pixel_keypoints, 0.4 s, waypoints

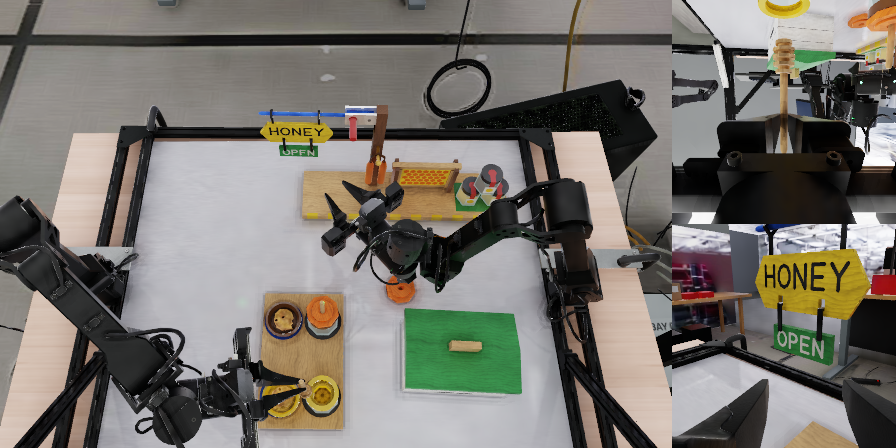R 3 -60 964, -64 -70 32, 77 -57 27, 39. L -57 243 766, 95 -3 31, -16 -89 42, 7. Camera 1000, 1 -43 -90

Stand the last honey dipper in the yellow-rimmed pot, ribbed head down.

R544520500489467499515439501 L403758553479734548480753553
